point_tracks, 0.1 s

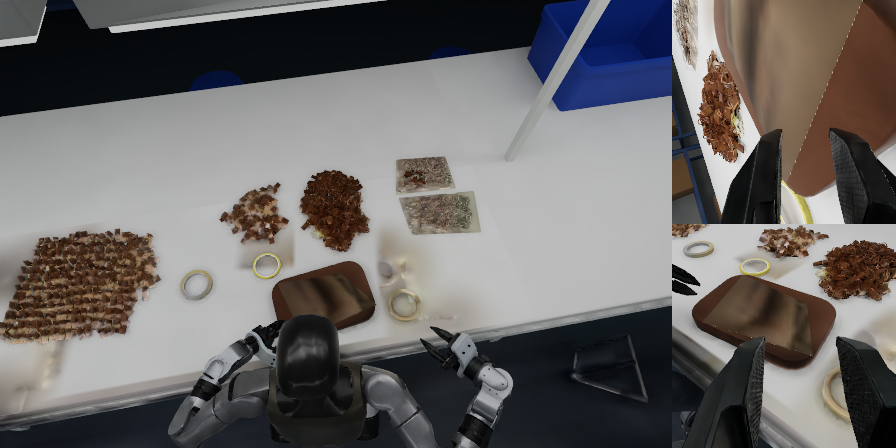R 217 262 937, -69 -44 58, 70 -63 34, 33. L -152 294 1147, 61 -27 75, -34 76 55, 21. Camera 1217, -1 -49 -87
0: (474.3, 369.9, 0.868)
1: (421.8, 344.7, 0.928)
2: (435.9, 328.1, 0.946)
10: (250.5, 347.8, 1.057)
11: (280.8, 331.4, 1.158)
12: (284.7, 322.4, 1.135)

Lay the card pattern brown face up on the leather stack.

0: (474.3, 369.8, 0.868)
1: (421.6, 344.7, 0.928)
2: (435.8, 327.9, 0.946)
10: (239.0, 353.0, 1.013)
11: (270.7, 330.3, 1.112)
12: (271.5, 319.8, 1.088)
